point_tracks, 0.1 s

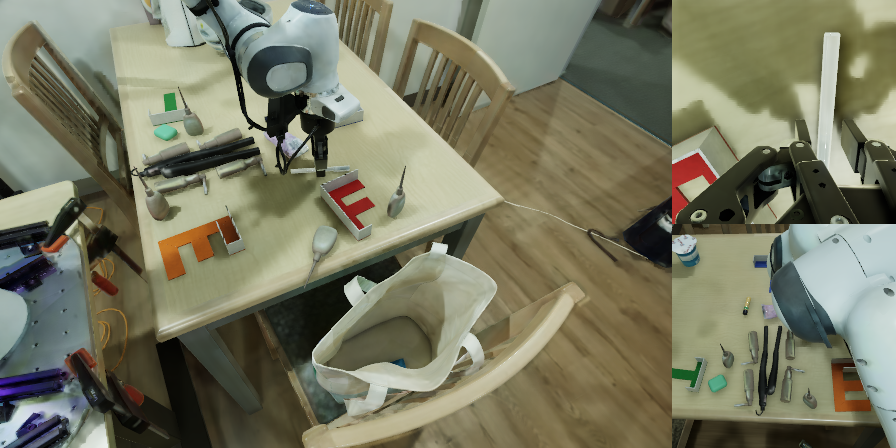R -37 -134 841, 0 63 77, -10 -77 63, 29. Camera 584, 0 -63 -78
0: (318.3, 124.2, 0.748)
1: (321.0, 174.5, 0.825)
2: (319.6, 160.6, 0.856)

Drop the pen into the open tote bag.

0: (318.4, 125.3, 0.750)
1: (320.9, 173.4, 0.832)
2: (319.8, 162.9, 0.855)
